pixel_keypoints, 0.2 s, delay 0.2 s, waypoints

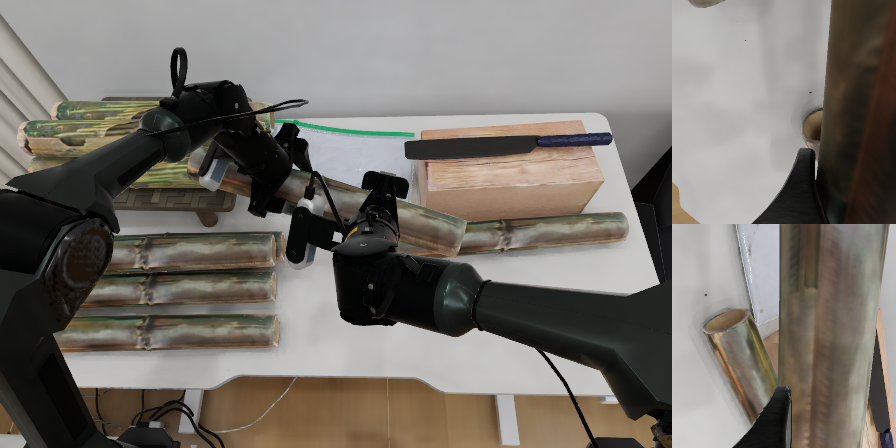R 54 -9 637, 13 -26 96, 20 -94 -28, 85. L -64 -54 746, 37 36 85, 33 -91 25, 67. Camera 855, -6 -48 -88

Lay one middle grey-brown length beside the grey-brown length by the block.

R529535503530542504549430492 L455381462499410462485466472
